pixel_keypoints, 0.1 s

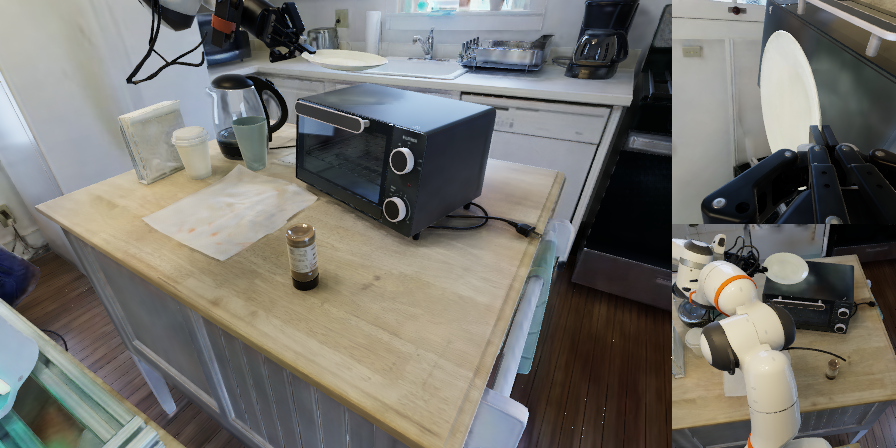R -58 -363 768, 79 60 -16, -36 65 67, 5. Camera 395, -4 -85 -53

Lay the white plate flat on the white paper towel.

R410203469457241481454254476
